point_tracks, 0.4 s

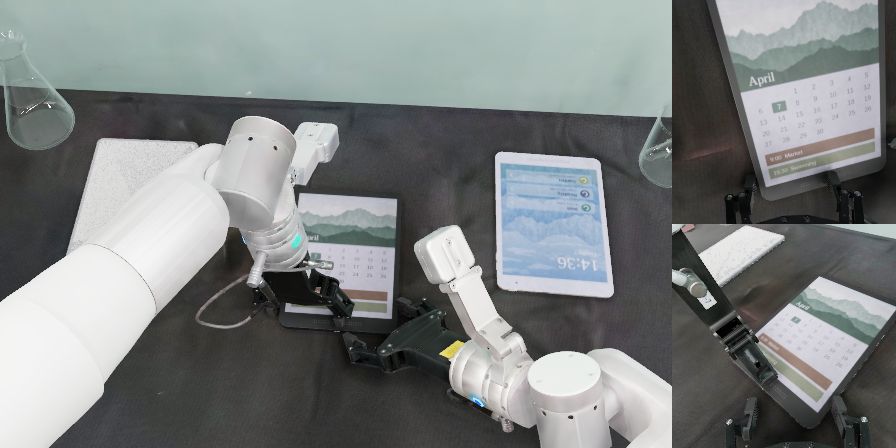R 50 111 912, -59 -20 78, 77 -44 47, 70. L -34 95 927, 15 53 83, 96 12 -25, 70. Camera 840, 0 -56 -83
0: (459.5, 361.1, 0.818)
1: (350.5, 346.4, 0.891)
2: (411.7, 305.6, 0.933)
10: (283.5, 255.0, 0.828)
11: (344.6, 315.2, 0.916)
12: (267.4, 303.6, 0.939)

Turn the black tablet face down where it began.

0: (472.3, 357.3, 0.827)
1: (360.9, 353.0, 0.896)
2: (415.5, 305.2, 0.940)
10: (282.3, 257.3, 0.830)
11: (340.4, 320.4, 0.918)
12: (265.0, 302.8, 0.942)
